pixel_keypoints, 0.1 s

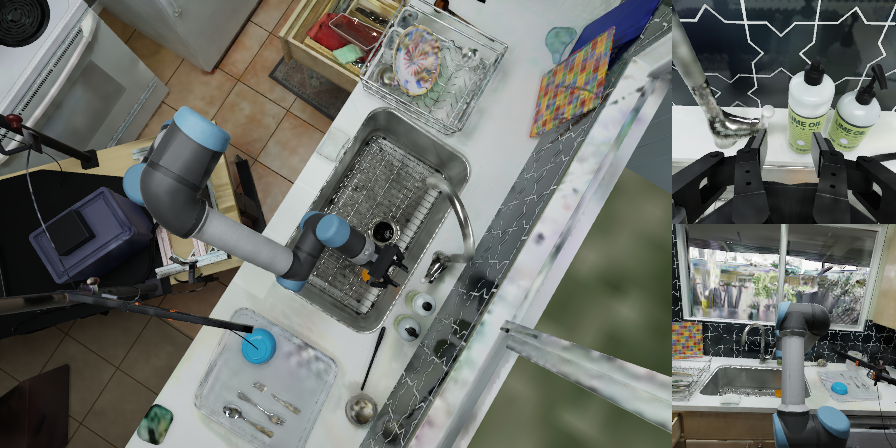R 178 147 1115, 67 47 57, -53 85 -8, 38. Camera 1576, 0 -9 -100

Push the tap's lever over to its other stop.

R544540520576554514564583514
